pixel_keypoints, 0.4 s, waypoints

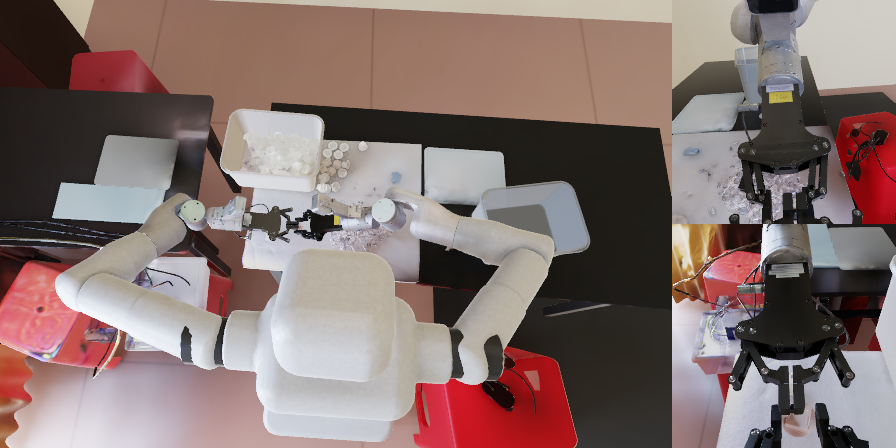R -95 5 1136, -89 10 45, 5 -95 30, 27. L -109 4 1116, 99 10 13, -6 96 -28, 3. Camera 1219, 2 -30 -95

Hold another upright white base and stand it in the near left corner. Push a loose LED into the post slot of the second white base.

R504496499465511500466494496 L413495499458511497459491501
